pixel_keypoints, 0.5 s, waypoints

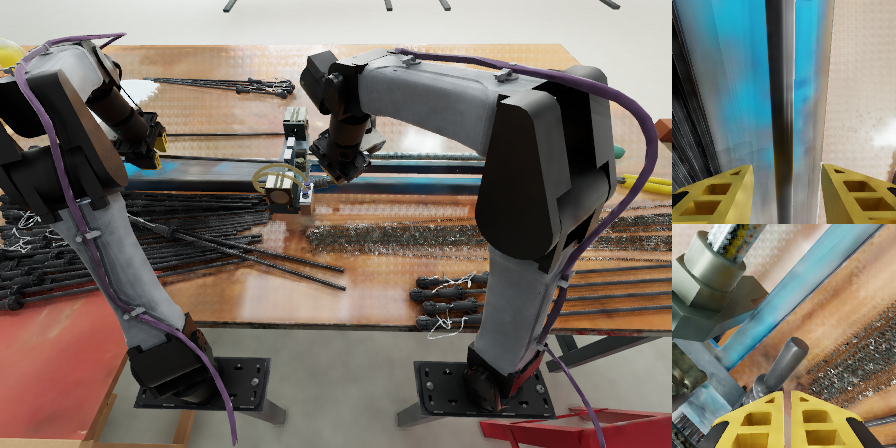R 0 -99 597, -12 34 93, 67 72 -18, 0. L -408 -155 675, 0 38 92, 5 -92 38, 36. Camera 551, -1 -61 -80

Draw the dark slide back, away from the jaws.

R527296463509340487514391450 L289345500327383502320417498
